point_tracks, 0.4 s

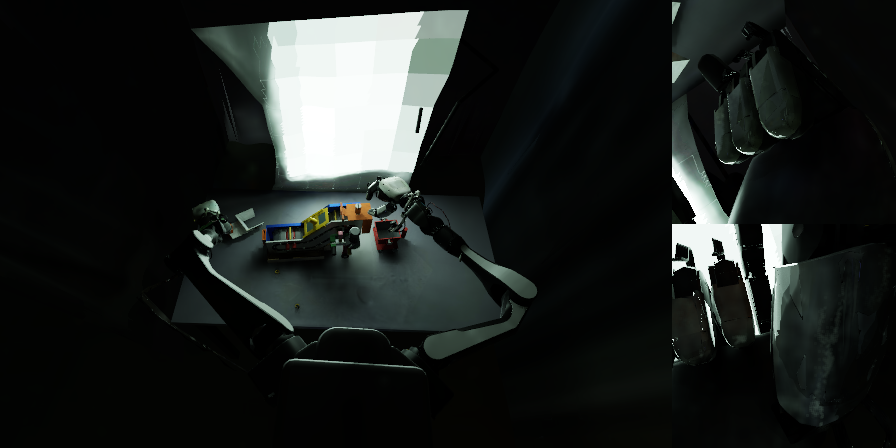R 117 -66 1183, -82 28 50, 13 94 -31, 32, tips 30 100 74, 32 42 79, 27 73 8, 43 70 -3, 56 69 -17. L -424 1 1326, 43 16 89, -61 -67 42, 35, tips 26 -100 81, 27 -38 83, 22 -72 16, 38 -71 6, 54 -70 -5. Camera 1221, 2 -54 -84
0: (403.1, 193.1, 1.123)
1: (369.3, 197.3, 1.191)
2: (371.8, 211.7, 1.175)
3: (0.030, 0.100, 0.074)
4: (0.032, 0.042, 0.079)
5: (0.027, 0.073, 0.008)
6: (0.043, 0.070, -0.003)
7: (0.056, 0.069, -0.017)
10: (199.5, 218.8, 1.220)
11: (220.6, 219.5, 1.338)
12: (227.6, 229.3, 1.315)
13: (0.026, -0.100, 0.081)
14: (0.027, -0.038, 0.083)
15: (0.022, -0.072, 0.016)
16: (0.038, -0.071, 0.006)
17: (0.054, -0.070, -0.005)

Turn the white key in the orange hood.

0: (397.1, 180.4, 1.133)
1: (366.5, 191.8, 1.210)
2: (373.5, 206.8, 1.193)
10: (199.5, 218.8, 1.220)
11: (220.3, 219.1, 1.339)
12: (227.9, 229.7, 1.314)
13: (0.026, -0.099, 0.081)
16: (0.037, -0.071, 0.006)
